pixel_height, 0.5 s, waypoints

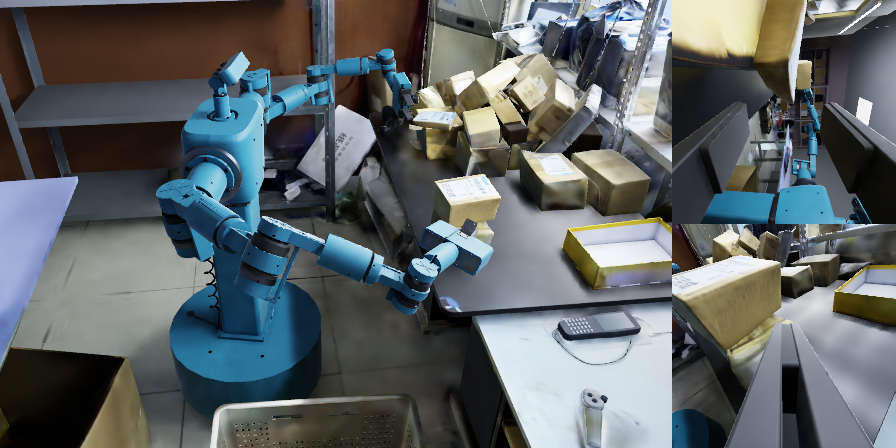R 325 813 1144, 52 28 81, 80 17 -58, 0. L 263 858 1968, 18 11 -98, -5 -99 -12, 48. Camera 992, 0 56 83, 100 0 0

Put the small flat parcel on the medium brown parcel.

R473234179 L414118131498466502501
